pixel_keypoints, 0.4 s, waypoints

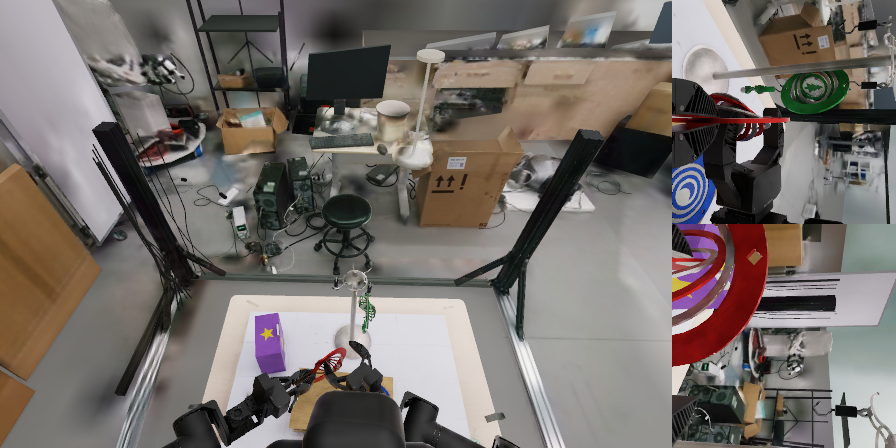R -5 391 1079, -63 -55 55, 77 -46 44, 94. L -73 442 1002, 75 -21 62, 62 55 -56, 4. Camera 1256, -1 -71 -71

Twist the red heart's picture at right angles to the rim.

R525732500485704501513670500 L440759500477729502474723497
